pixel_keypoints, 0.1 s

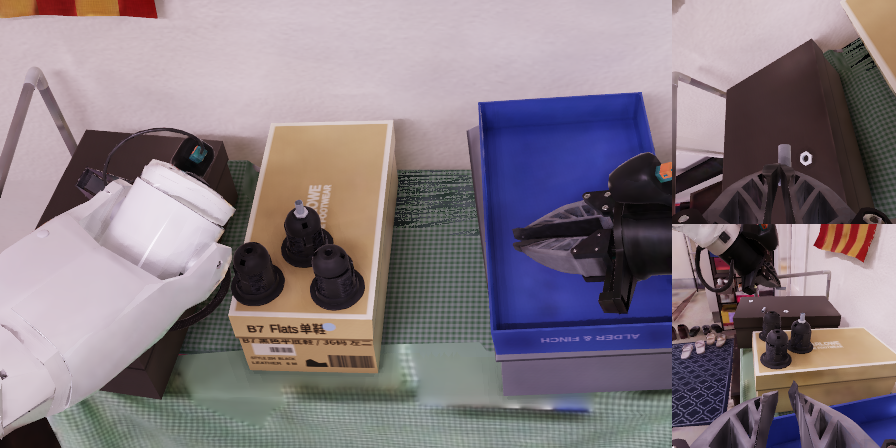R 169 20 912, -85 8 53, 28 -77 57, 15. L -187 -9 1034, -21 -9 97, 82 52 22, 7. Camera 957, -14 -61 -78

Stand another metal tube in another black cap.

R829520500688560499696508501 L319516495325503495310483497
